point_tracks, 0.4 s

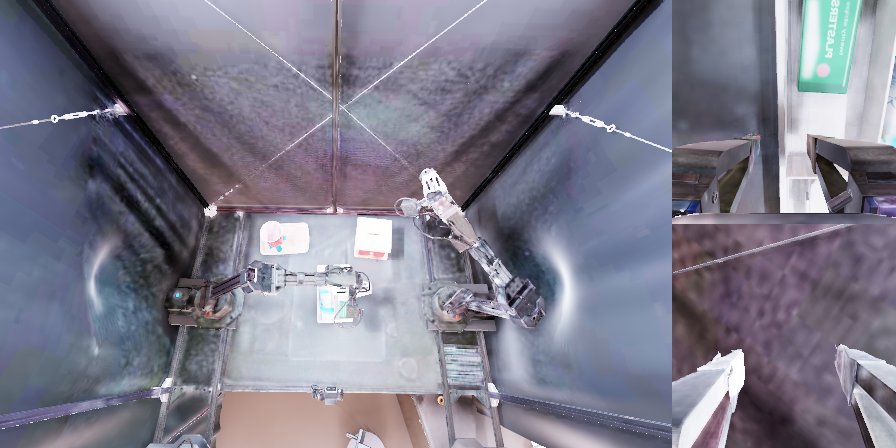R 307 -153 968, -4 -57 82, -47 -72 -52, 46. L 61 281 1220, 0 41 91, -100 2 -1, 36. Camera 1256, 1 -42 -91
0: (440.5, 195.4, 0.870)
1: (431.4, 185.6, 0.985)
2: (425.4, 169.7, 0.951)
10: (352.0, 284.8, 1.111)
11: (343.8, 291.2, 1.220)
12: (357.1, 291.0, 1.221)

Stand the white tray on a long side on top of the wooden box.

0: (440.6, 195.4, 0.869)
1: (431.5, 185.7, 0.985)
2: (425.4, 169.7, 0.951)
10: (351.3, 285.0, 1.115)
11: (347.1, 291.3, 1.224)
12: (351.9, 291.3, 1.225)
